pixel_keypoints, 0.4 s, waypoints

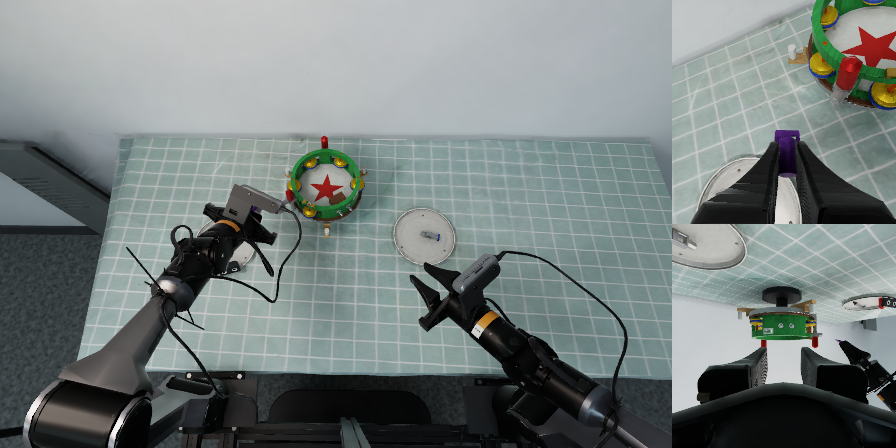R 163 96 700, -58 -50 65, -77 59 -24, 29. L -173 -24 780, 14 -33 93, 90 43 2, 11. Camera 851, 0 -39 -92

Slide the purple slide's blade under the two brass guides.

R638639500596563501576591499 L415554489450506469441500472
